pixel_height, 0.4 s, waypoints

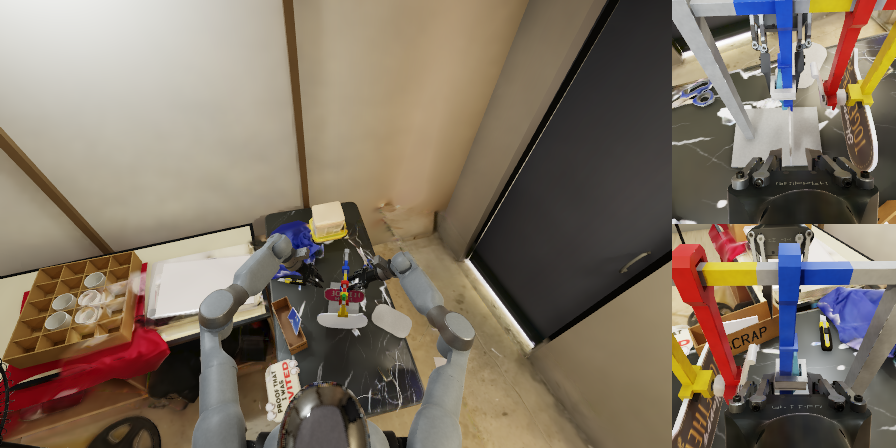R 53 1188 688, -77 64 5, 7 1 100, 37. L -53 1174 685, 55 84 -4, -9 2 -100, 29. Camera 1398, 1 75 66, 100 -1 0

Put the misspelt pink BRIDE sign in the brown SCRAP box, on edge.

R346285210500500500463 L323283224498497497501
